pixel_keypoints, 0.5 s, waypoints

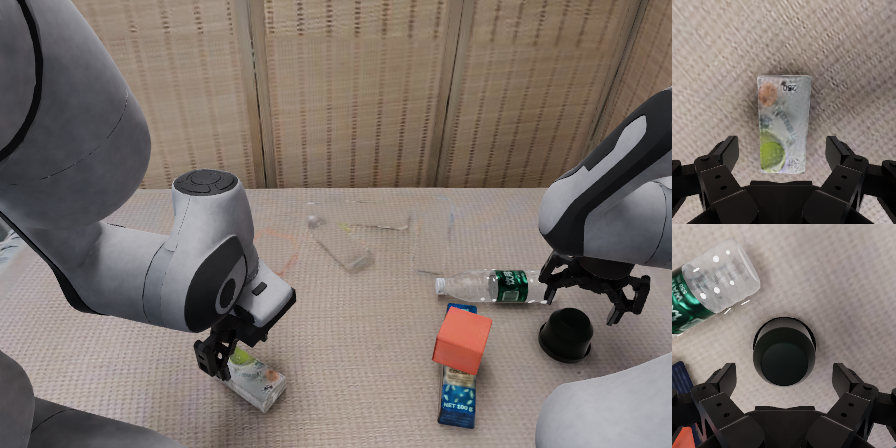R 393 137 799, 0 75 66, 89 30 -35, 85. L -143 199 761, 0 75 66, -56 55 -63, 76. Camera 725, 0 -75 -66

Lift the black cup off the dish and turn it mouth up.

R768549500709611498775644500 L403651547392753544432688541
